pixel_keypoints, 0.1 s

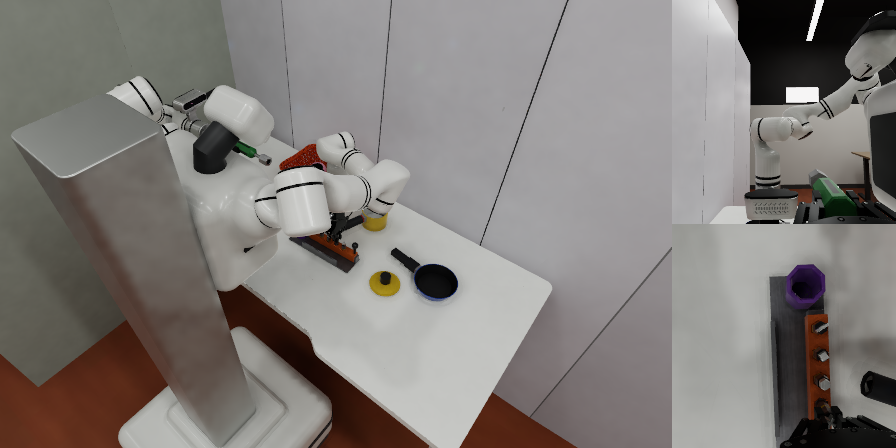R 3 40 1306, 0 70 72, 60 -57 56, 11. L -261 -212 1188, 79 36 -50, -61 57 -55, 28. Camera 1027, 0 -70 -72

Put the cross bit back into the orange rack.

R501480503499526505503519501 L377367500402387506407381494
